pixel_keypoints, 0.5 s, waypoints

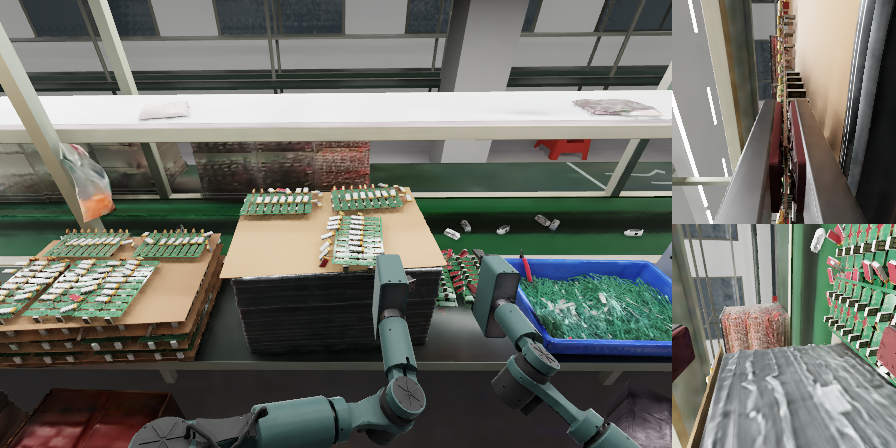R 332 112 765, 3 -36 93, 0 93 36, 85. L 93 77 662, 0 -56 83, 1 83 56, 2. Base. Camera 715, -1 -83 -56

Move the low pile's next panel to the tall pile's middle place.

R660613500641538498634600502 L554624491544568501546545484 B500500500
